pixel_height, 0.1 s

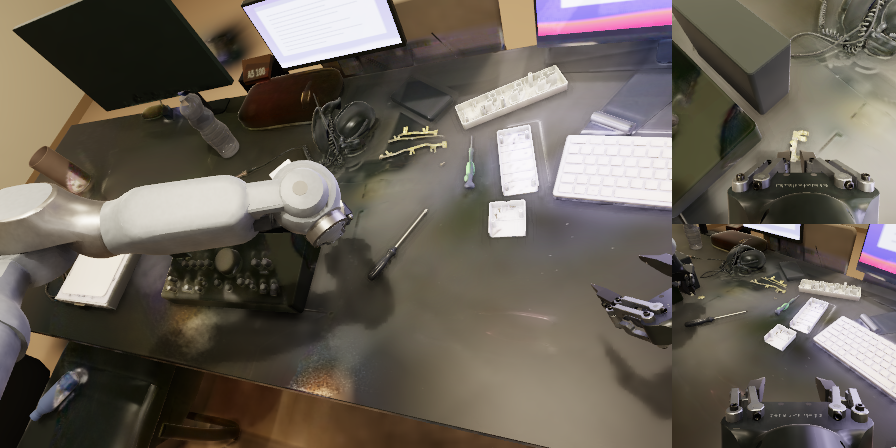R 112 552 230, -31 64 71, 92 0 40, 61. L -303 667 462, -25 88 41, 85 0 53, 13. Camera 710, -35 76 55, 91 41 0

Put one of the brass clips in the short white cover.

R620274158500500500501 L336233043500501500493
